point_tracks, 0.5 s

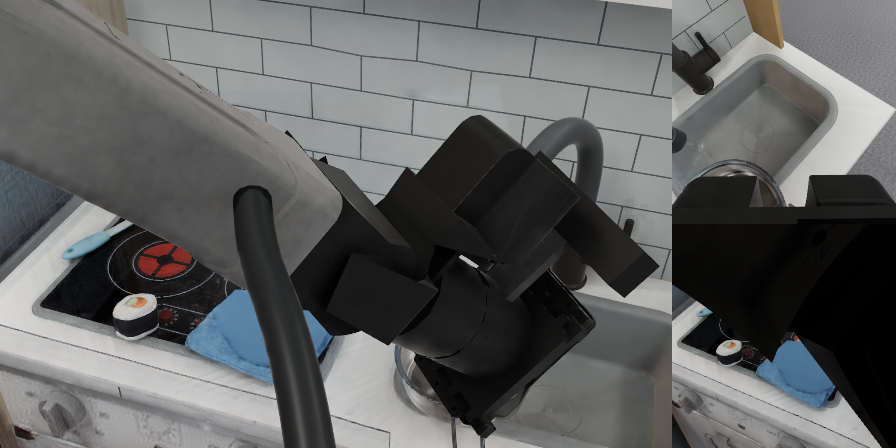R 114 125 568, 59 34 73, 43 63 -64, 6. Camera 570, 0 -80 -60
0: (408.7, 369.0, 0.480)
1: (490.2, 390.9, 0.576)
2: (511.0, 419.6, 0.559)

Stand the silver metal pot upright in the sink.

0: (535.5, 371.1, 0.484)
1: (588.3, 382.8, 0.584)
2: (610.2, 401.9, 0.572)
